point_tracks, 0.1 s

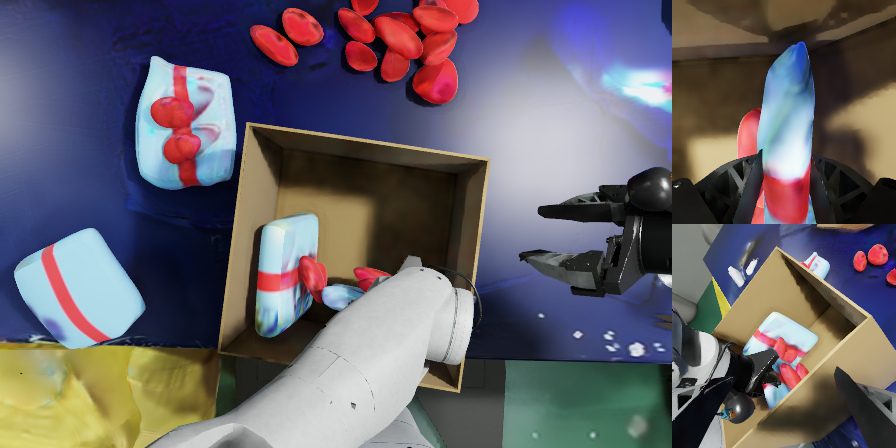R 224 10 686, -77 -3 63, 51 -61 61, 81. L 88 124 885, 1 11 99, -20 97 -10, 28. Camera 1098, -6 2 -100
0: (657.8, 237.8, 0.610)
1: (523.2, 262.8, 0.656)
2: (552.1, 206.6, 0.717)
10: (406.3, 314.1, 0.766)
11: (394.5, 327.6, 0.883)
12: (400.7, 294.6, 0.888)

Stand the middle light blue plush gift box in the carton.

0: (657.8, 237.8, 0.610)
1: (523.0, 263.1, 0.655)
2: (552.2, 206.3, 0.717)
10: (405.3, 312.8, 0.793)
11: (395.7, 318.3, 0.911)
12: (398.2, 304.9, 0.913)
